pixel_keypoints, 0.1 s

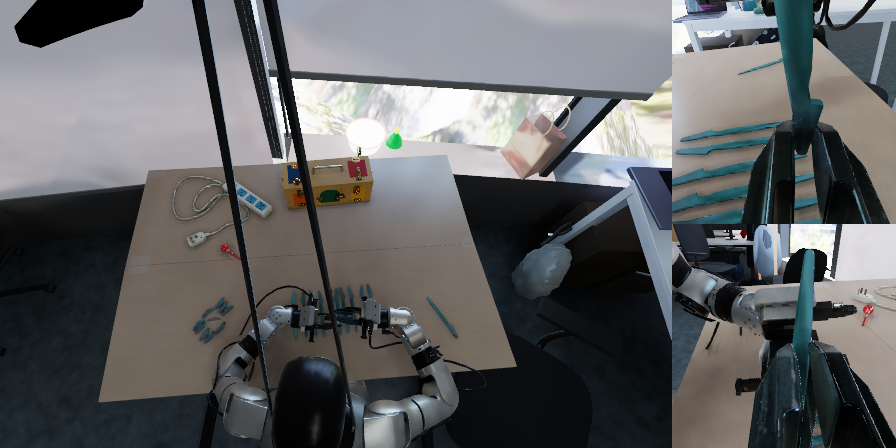R 3 237 847, -100 -7 3, 8 -87 49, 9. L 7 278 916, 99 10 6, -7 90 -42, 10. Camera 1021, 1 -47 -88

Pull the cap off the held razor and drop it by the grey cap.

R547639487500639489500627484 L461643512503654516504644511
